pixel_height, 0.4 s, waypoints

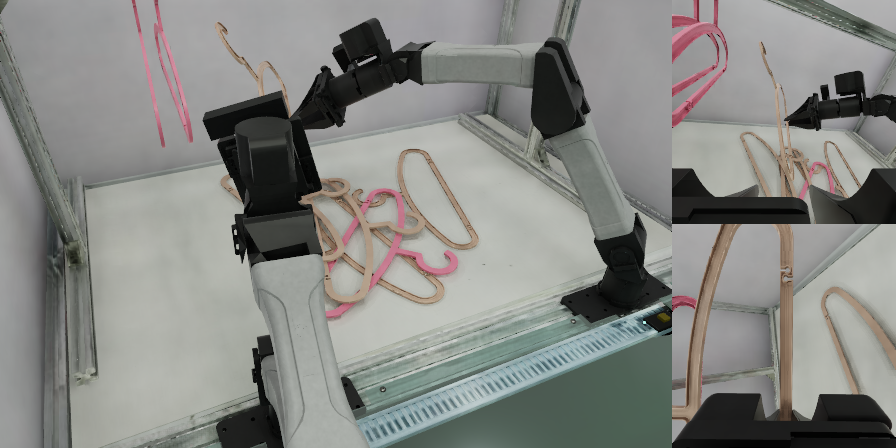R -82 410 905, -86 47 19, 50 86 11, 12. L -78 363 642, -10 6 99, 96 -25 11, 56. Camera 629, 0 58 82, 100 0 0

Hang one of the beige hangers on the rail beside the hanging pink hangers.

R293121227501500502488 L297179247515493474503
